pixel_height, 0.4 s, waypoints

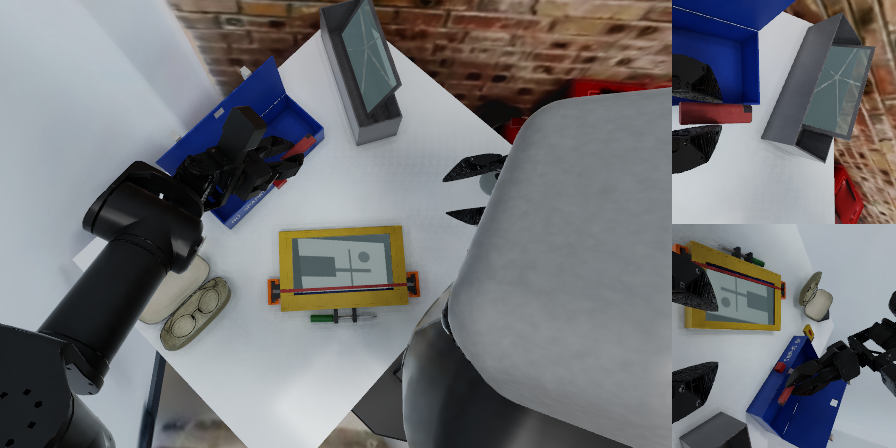R 186 661 175, -83 55 -4, -5 -1 100, 51. L -79 750 286, 53 68 50, 69 -1 -73, 21. Camera 854, 0 98 19, 100 0 0

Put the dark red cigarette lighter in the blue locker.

R450196193500500500501 L285127099501495500479
